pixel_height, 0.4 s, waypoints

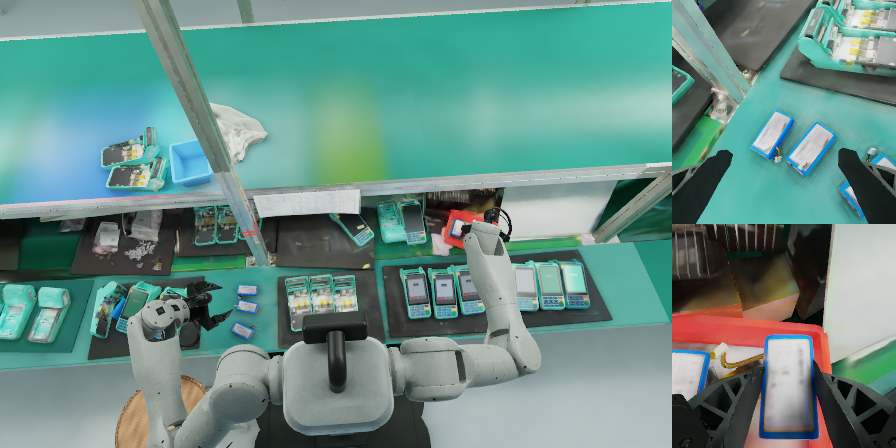R 492 1235 654, 36 76 54, 91 -16 -39, 37. L -369 1209 404, 49 73 47, 50 21 -84, 82. Camera 1327, -2 88 48, 100 2 0

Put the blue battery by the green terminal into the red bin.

R486229092500500500485 L237314071482564523500
